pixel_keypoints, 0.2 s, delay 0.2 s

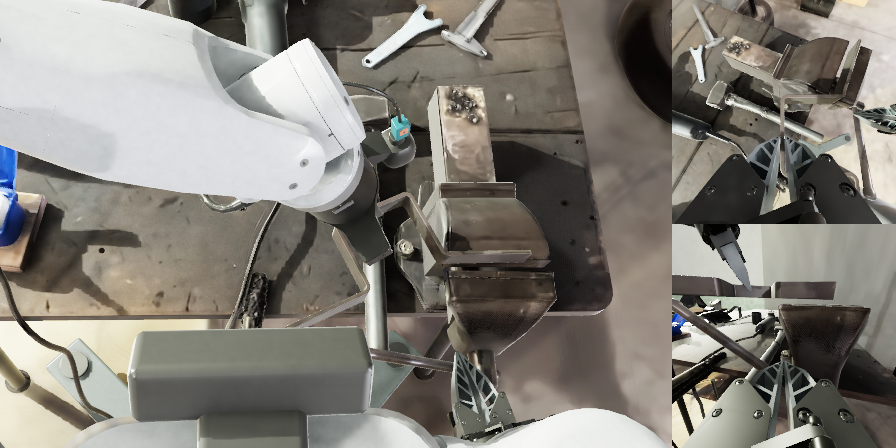R 130 144 778, -25 -84 49, 97 -17 19, 0. L 22 -9 731, 25 21 95, 45 84 -30, 5. Camera 847, 12 -39 -91

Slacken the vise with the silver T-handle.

R638874551593726547610720547 L491439500527499501518474499
